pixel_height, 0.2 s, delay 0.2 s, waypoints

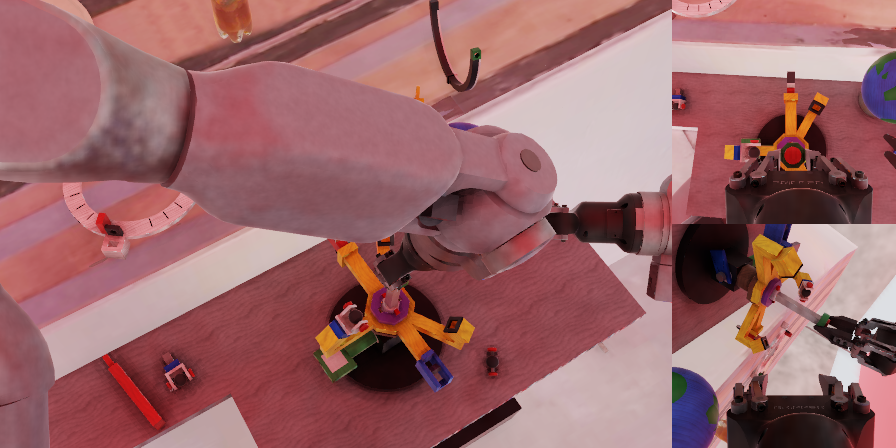R 164 761 398, -98 15 11, -19 -85 -50, 62. L 70 761 328, -15 97 20, 83 1 56, 30. Camera 882, 0 89 46, 100 0 0

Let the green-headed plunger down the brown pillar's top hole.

R471220120500500500501 L394278105500500500470
